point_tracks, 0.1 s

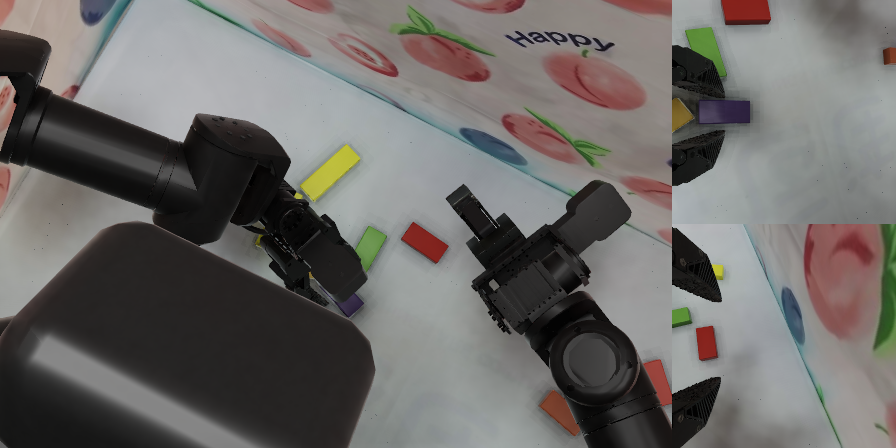R 185 1 1052, -4 -26 97, 64 74 22, 81. L -1 89 1139, 31 48 82, -73 67 -12, 39. Camera 1168, 0 -17 -99
0: (504.9, 252.5, 0.936)
1: (458.7, 195.2, 1.041)
2: (506.7, 254.1, 1.062)
10: (305.2, 248.9, 1.041)
11: (319.2, 303.8, 1.136)
12: (350.7, 274.5, 1.143)

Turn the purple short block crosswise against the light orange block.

0: (504.9, 252.5, 0.936)
1: (458.8, 195.3, 1.041)
2: (506.7, 254.1, 1.062)
10: (292.0, 227.6, 1.030)
11: (307.5, 285.0, 1.125)
12: (339.8, 255.0, 1.131)
